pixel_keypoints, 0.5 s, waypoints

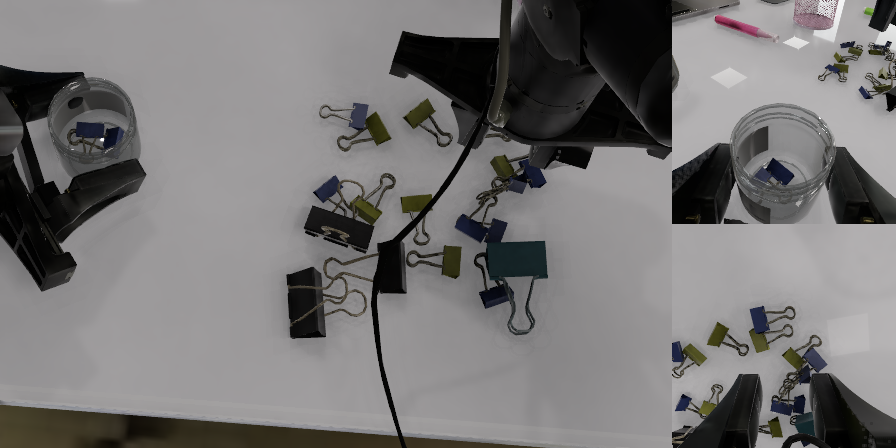R 105 -53 873, -8 28 96, 95 30 -1, 28. L -149 -54 888, 76 -29 58, 52 80 -28, 50. Camera 853, 5 -33 -94

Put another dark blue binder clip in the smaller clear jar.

R716275513639384510721420508 L109450500284431501235309499
